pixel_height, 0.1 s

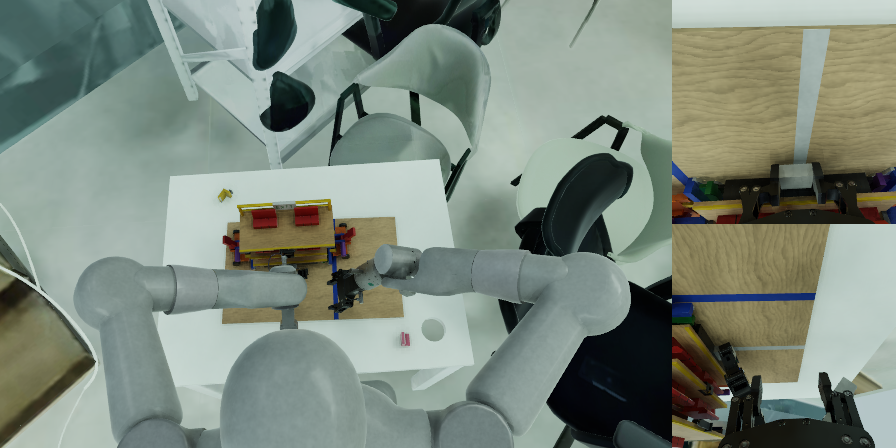R -11 1159 321, -51 86 -3, 7 1 -100, 53. L -126 1254 407, -3 91 42, -100 0 -7, 30. Camera 1278, 0 92 40, 100 1 0

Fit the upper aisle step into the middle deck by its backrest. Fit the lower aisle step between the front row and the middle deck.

R334294119500500500501 L292272024500501500470
